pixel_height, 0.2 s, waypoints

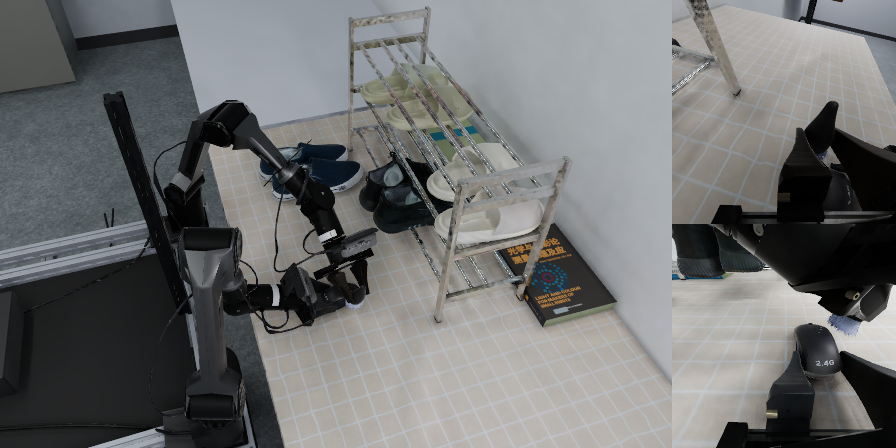R -18 1018 749, 87 40 28, 31 0 -95, 51. L 47 968 725, 39 60 -70, -84 -8 -54, 35. Camera 1037, 0 72 69, 100 0 0

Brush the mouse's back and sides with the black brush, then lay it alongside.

R328298020500500500460 L353294053499501500465
